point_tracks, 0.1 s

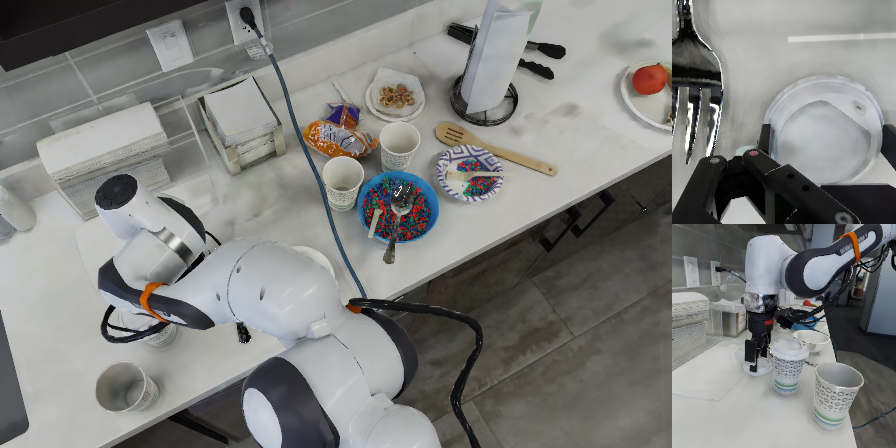R -338 105 1112, 0 45 89, -90 38 -19, 81. Camera 1052, 0 -45 -89
0: (158.5, 250.5, 1.005)
1: (198.7, 264.2, 1.121)
2: (152.6, 283.5, 1.102)

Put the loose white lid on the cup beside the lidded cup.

0: (154.7, 243.5, 0.975)
1: (187.3, 262.2, 1.087)
2: (158.5, 274.2, 1.076)
